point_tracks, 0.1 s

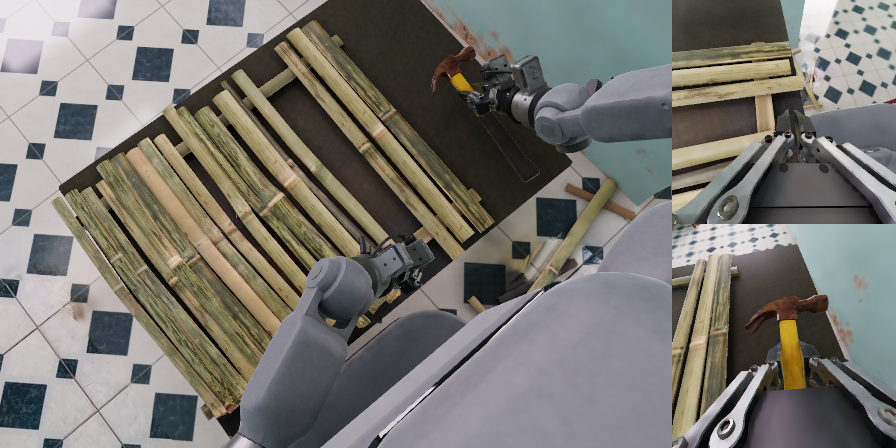R 270 -277 1191, -36 -33 87, 83 -53 14, 25. L 172 69 1115, 57 -11 82, 48 85 -22, 9. Camera 1157, 0 -24 -97
0: (501.2, 98.7, 1.086)
1: (457.3, 96.0, 1.188)
2: (474.9, 85.0, 1.194)
10: (394.6, 270.4, 1.017)
11: (428.3, 266.0, 1.111)
12: (420.6, 253.2, 1.118)

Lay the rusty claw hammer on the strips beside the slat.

0: (497.4, 101.7, 1.079)
1: (458.5, 95.4, 1.182)
2: (466.3, 90.5, 1.185)
10: (390.3, 273.1, 1.007)
11: (424.8, 268.4, 1.102)
12: (417.0, 255.3, 1.109)
